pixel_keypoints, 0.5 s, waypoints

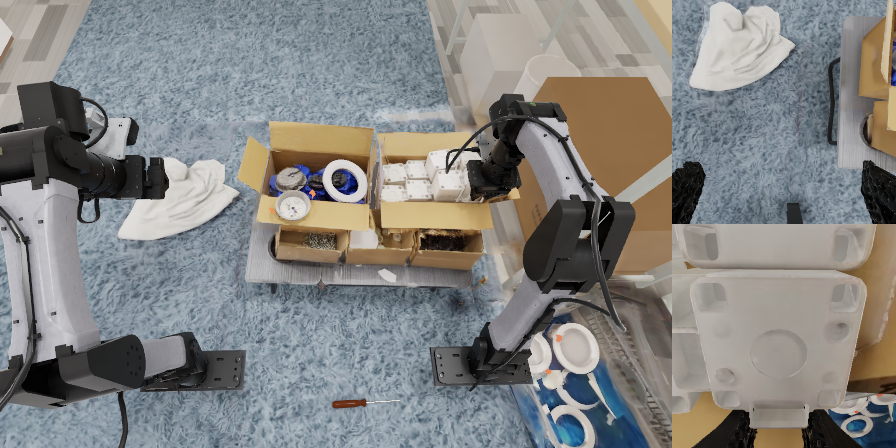R 330 -66 838, -1 46 89, 100 1 1, 27. L -349 -71 641, -3 0 100, 100 -3 3, 94. Camera 845, 2 -47 -88

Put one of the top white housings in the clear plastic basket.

R700453334659487367676484369
